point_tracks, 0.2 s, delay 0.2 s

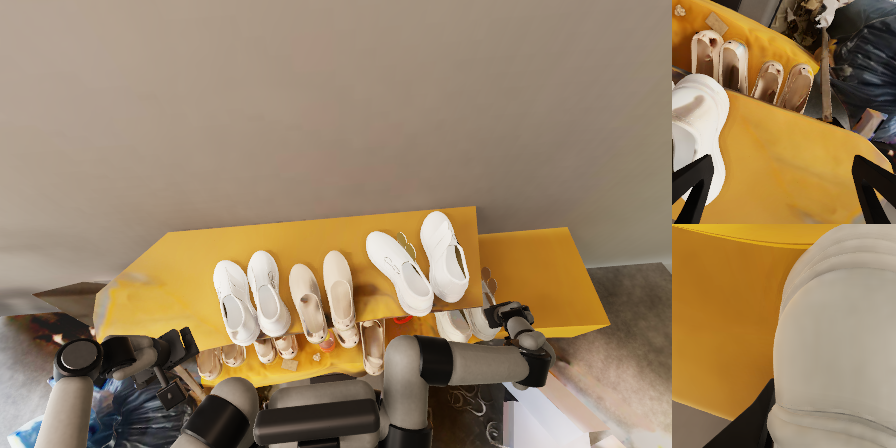R 558 306 1218, 22 14 96, -94 30 17, 9. L -364 311 800, 3 47 88, -84 50 -23, 89. Camera 1313, -2 -47 -88
0: (505.3, 316.3, 1.102)
1: (501.4, 311.3, 1.215)
2: (492.7, 313.6, 1.220)
10: (149.6, 353.0, 0.694)
11: (153.0, 374.9, 0.787)
12: (198.2, 346.7, 0.813)

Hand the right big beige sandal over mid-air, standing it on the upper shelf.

0: (506.0, 313.9, 1.101)
1: (505.7, 307.5, 1.212)
2: (490.2, 311.5, 1.222)
10: (149.6, 353.0, 0.694)
11: (152.9, 374.9, 0.787)
12: (198.1, 346.6, 0.813)
